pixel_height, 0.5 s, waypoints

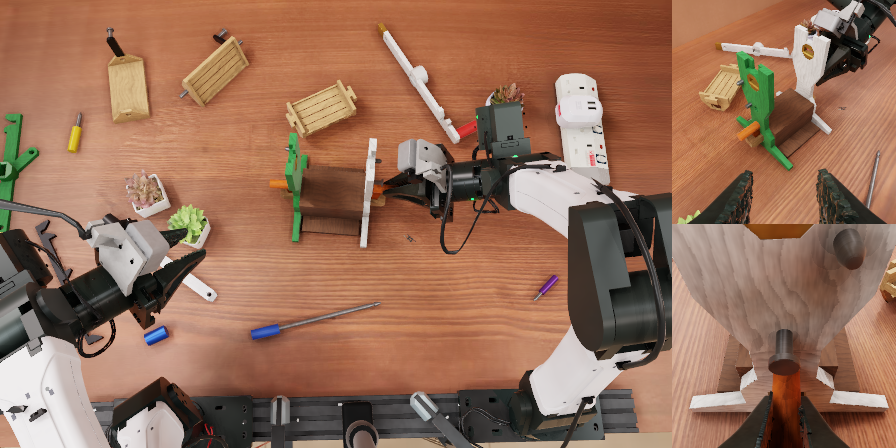R 77 807 307, -88 47 8, 9 0 100, 12. L -183 644 172, 70 40 59, 64 1 -77, 29. Camera 880, -1 95 30, 100 1 0

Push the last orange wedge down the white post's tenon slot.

R390195053499500492488 L187247236500500500499
